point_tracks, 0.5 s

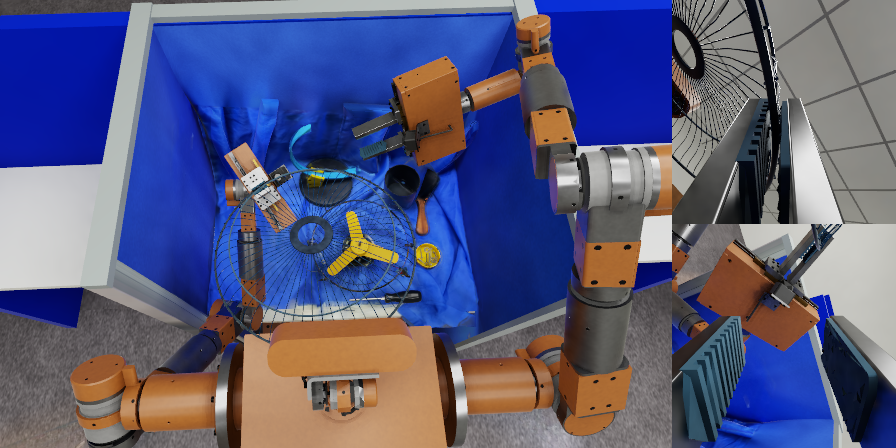R 48 -135 699, -93 36 10, -31 -59 -75, 37. L -117 -55 647, 14 7 -99, -54 -83 -14, 5. Camera 1238, 0 -37 -93
0: (434.0, 114.3, 0.687)
1: (369.4, 154.4, 0.720)
2: (360.5, 129.2, 0.678)
10: (262.3, 188.8, 0.765)
11: (255.1, 181.3, 0.645)
12: (264.3, 194.9, 0.648)

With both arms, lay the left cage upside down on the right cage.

0: (479.4, 75.7, 0.634)
1: (411.5, 114.7, 0.711)
2: (397.9, 94.3, 0.667)
10: (261.3, 187.8, 0.764)
11: (253.8, 181.0, 0.644)
12: (261.3, 191.9, 0.647)
